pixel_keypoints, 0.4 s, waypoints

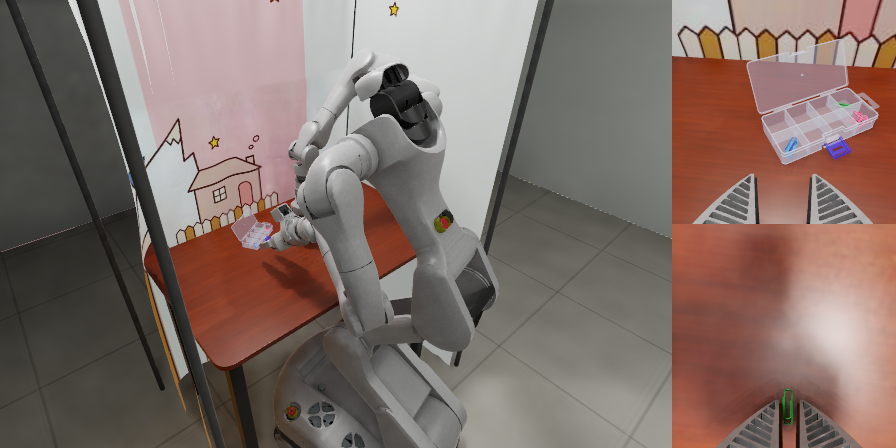R -105 45 1542, -1 82 57, -69 41 -60, 11. L -234 65 1420, -57 20 80, 70 -40 59, 37. Base. Camera 923, 0 -83 -56

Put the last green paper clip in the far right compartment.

R472477500475517497471521501 L448519500440522502424535498 B500500500
